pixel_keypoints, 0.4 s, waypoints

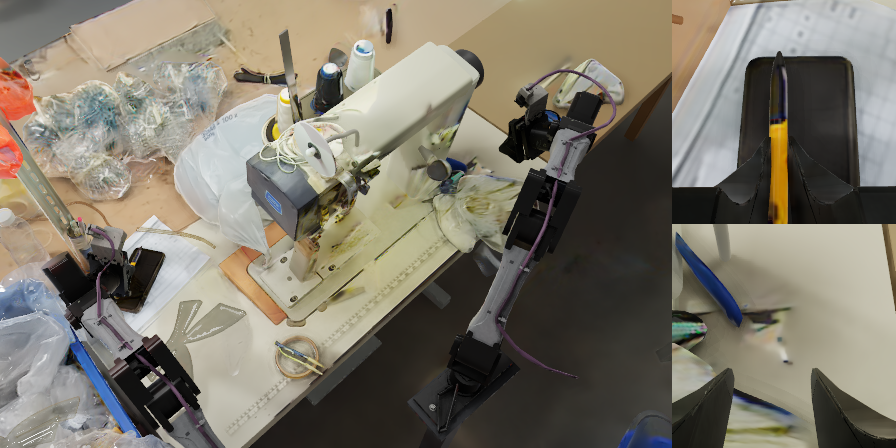R 398 -187 1456, -54 -28 79, 78 -52 36, 44. L -453 95 1388, 20 -49 85, 97 21 -11, 9. Camera 1255, 0 -55 -84

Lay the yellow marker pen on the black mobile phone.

R714394500662390499683368501 L270618508304572507295569507
